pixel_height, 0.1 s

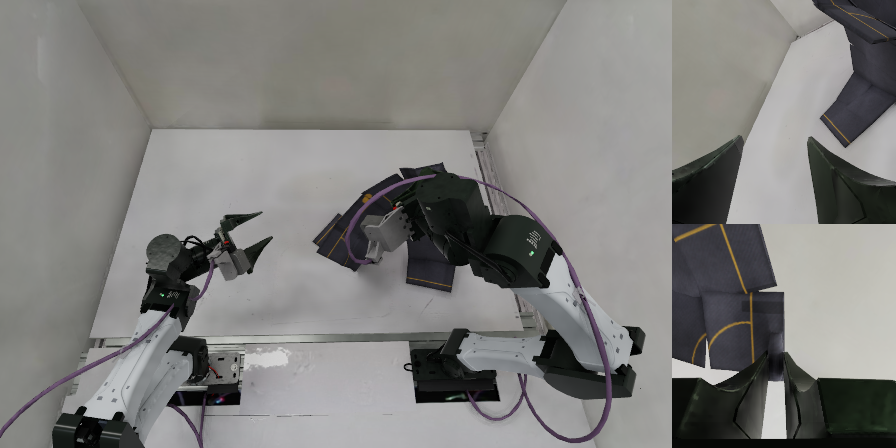R 173 519 390, -24 47 85, -45 -83 33, 12. L -138 687 377, 88 -3 47, 36 68 -64, 54. Camera 955, 3 87 49, 100 -3 0

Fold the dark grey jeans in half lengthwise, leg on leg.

R424171456515483479488 L262228268500500500501
